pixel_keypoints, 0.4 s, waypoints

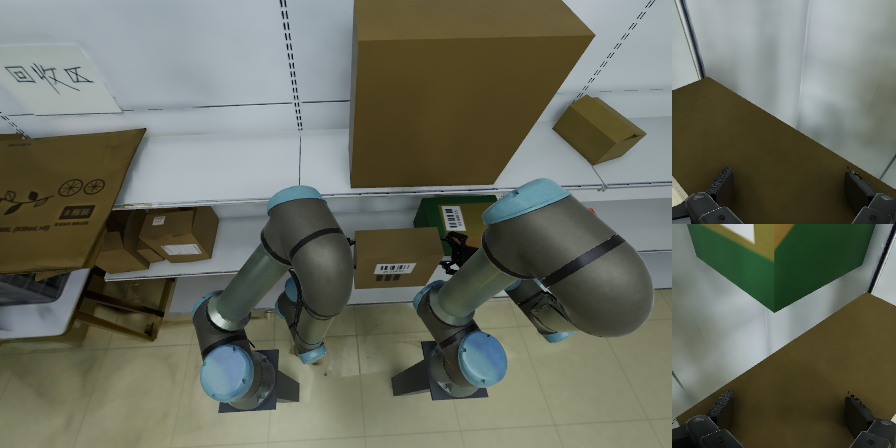R 360 92 1058, -67 -16 72, 5 97 25, 88. L 66 106 1054, 56 -25 79, -4 -96 -27, 88. Camera 1757, -1 -53 -85

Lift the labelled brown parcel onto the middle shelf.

R626539506595507505594549505 L495551505514513503515554504
